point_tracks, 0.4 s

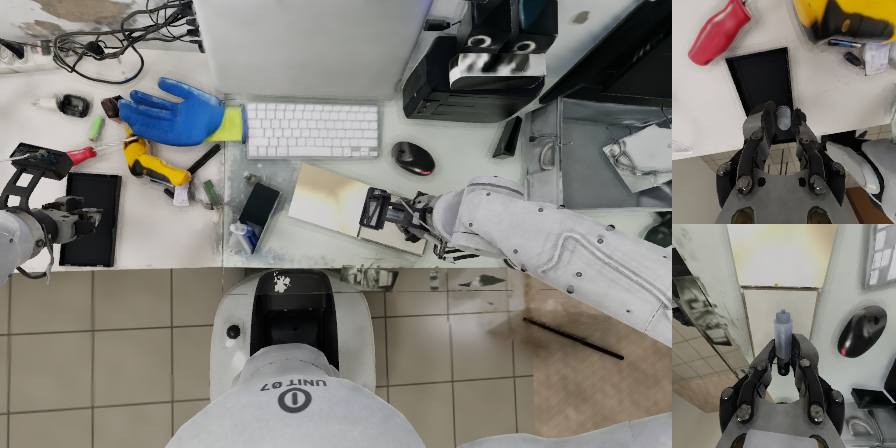R 133 -15 695, -32 -3 95, 25 -97 6, 19. L -456 -18 625, -5 -23 97, 98 20 10, 20. Camera 733, 12 -4 -99
0: (435.7, 217.2, 0.582)
1: (398.5, 226.1, 0.694)
2: (403.1, 207.6, 0.697)
10: (35.4, 230.3, 0.508)
11: (99.6, 216.2, 0.627)
12: (76.6, 211.8, 0.623)

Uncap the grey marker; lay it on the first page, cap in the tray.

0: (439.3, 220.6, 0.599)
1: (404.7, 224.8, 0.713)
2: (407.0, 215.6, 0.714)
10: (32.1, 231.9, 0.525)
11: (88.9, 217.1, 0.642)
12: (77.7, 215.2, 0.640)
